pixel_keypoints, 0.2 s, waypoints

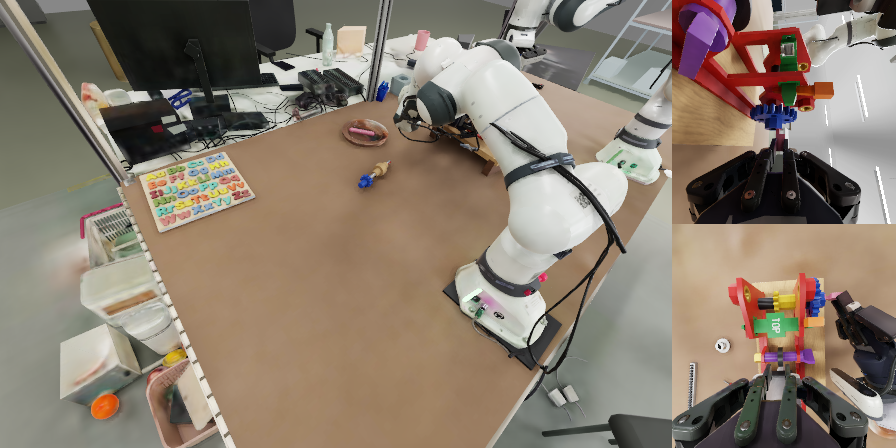R 611 -505 1077, -1 68 74, -86 37 -35, 25. L 562 -342 1009, 87 44 -21, 11 -60 -79, 15. Camera 669, 7 -65 -76

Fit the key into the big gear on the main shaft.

R670256500659305498653309502 L624342503656355509653363498
